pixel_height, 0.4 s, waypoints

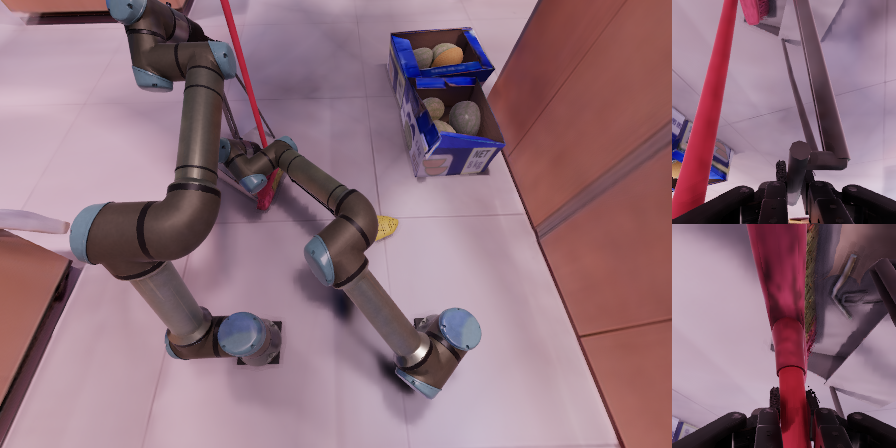R -282 865 809, 25 72 64, -94 2 34, 21. L -356 503 881, 25 70 67, -94 0 35, 13. Camera 1065, -1 87 48, 100 1 0

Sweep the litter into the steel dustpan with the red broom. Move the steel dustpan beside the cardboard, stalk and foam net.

R270149221505500500479 L220050569499500500487
